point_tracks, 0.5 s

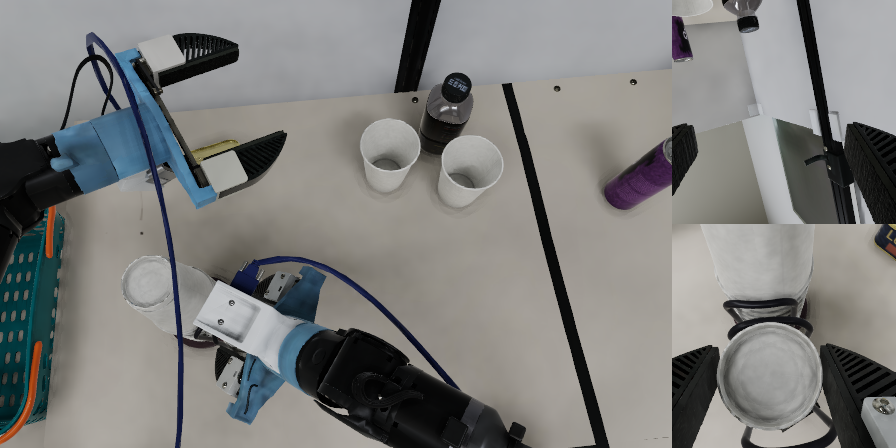R -110 122 560, -55 0 84, 45 -85 29, 64. L -88 -132 485, 81 -43 40, -50 -86 8, 95. Camera 720, -1 -32 -95
0: (291.0, 346.9, 0.460)
1: (226.6, 357.5, 0.548)
2: (261.8, 294.0, 0.573)
10: (138.4, 138.1, 0.438)
11: (225.0, 51.0, 0.490)
12: (278.1, 144.0, 0.481)

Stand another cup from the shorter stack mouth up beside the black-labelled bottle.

0: (283.2, 340.2, 0.385)
1: (211.4, 348.6, 0.474)
2: (248.4, 283.5, 0.496)
10: (138.4, 138.2, 0.438)
11: (224.9, 50.7, 0.490)
12: (278.3, 144.4, 0.481)
